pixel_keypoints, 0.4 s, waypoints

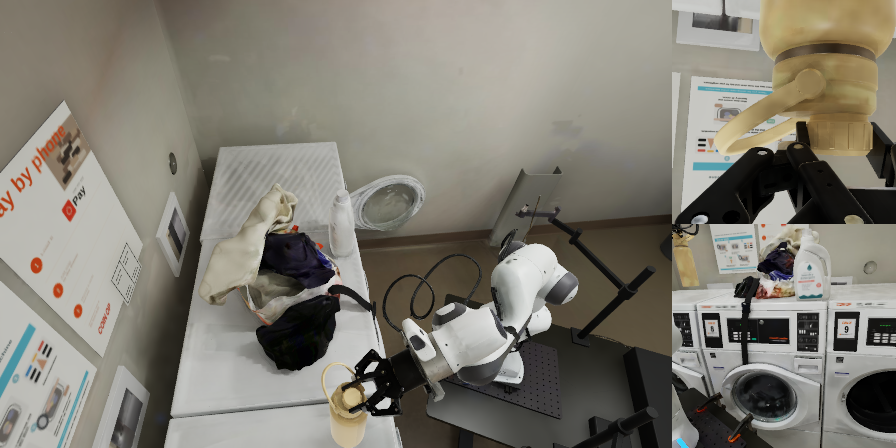R 32 370 768, -86 50 13, 31 70 -65, 42. Camera 1170, 0 -69 -72

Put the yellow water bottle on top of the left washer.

R558746539509773521512789555
